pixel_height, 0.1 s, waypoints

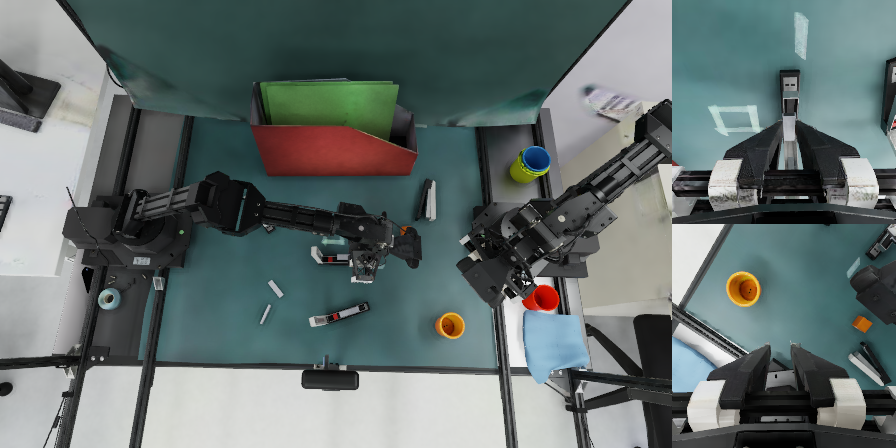R 295 771 133, -21 97 -15, -60 0 80, 19. L 52 917 206, -24 97 0, -2 0 -100, 11. Camera 975, 1 95 30, 100 -1 0

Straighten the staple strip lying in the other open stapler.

R475276204501501500499 L353257064500501499489
